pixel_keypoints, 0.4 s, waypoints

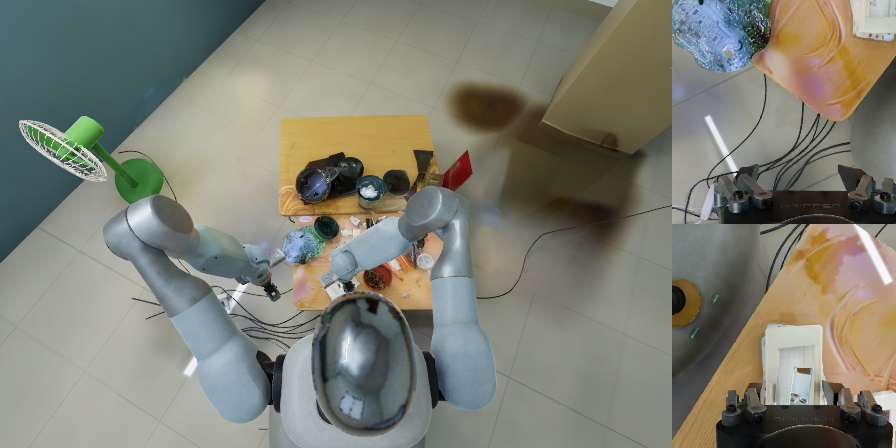R 25 229 1331, 0 40 92, -55 -77 33, 59. L -227 224 1238, 0 40 92, 59 74 -33, 82. Camera 1358, 0 -40 -92

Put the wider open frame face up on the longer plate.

R508580509512603510502582506 L428583500444616499426577501
